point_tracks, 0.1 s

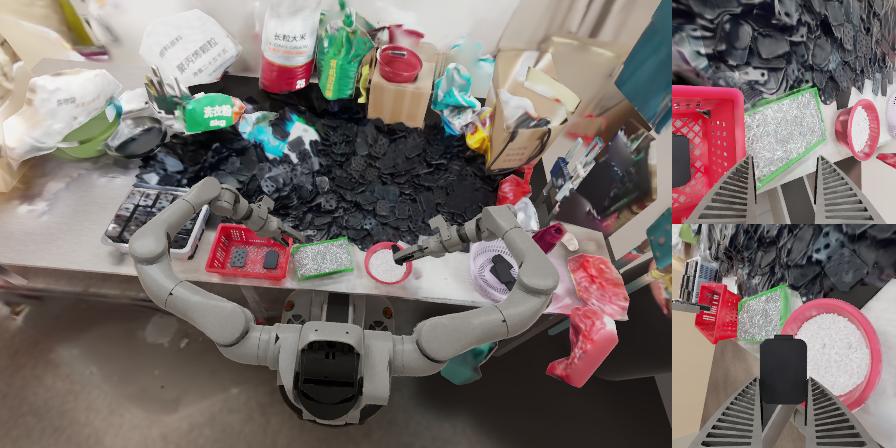R 240 126 1323, -73 37 57, 67 25 70, 51. L -159 68 1363, 58 43 69, 81 -21 -54, 70. Camera 1346, 1 -54 -84
0: (429.7, 247.4, 1.254)
1: (395.6, 256.3, 1.298)
2: (406.1, 259.8, 1.348)
10: (272.1, 228.4, 1.280)
11: (303.2, 239.6, 1.339)
12: (285.4, 243.9, 1.388)

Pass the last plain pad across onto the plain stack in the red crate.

0: (417.5, 249.9, 1.259)
1: (382.0, 253.3, 1.282)
2: (388.6, 259.2, 1.335)
10: (277.8, 231.4, 1.286)
11: (312.0, 239.9, 1.318)
12: (297.5, 247.2, 1.380)
